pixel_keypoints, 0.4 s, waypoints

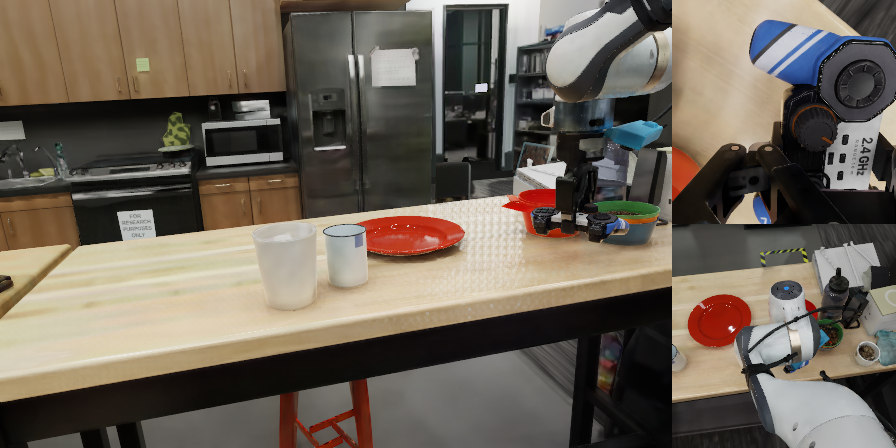R 420 1 807, 7 96 27, -69 24 -68, 59. Camera 314, -7 -96 -27

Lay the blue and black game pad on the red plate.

R648401595651490574642496611
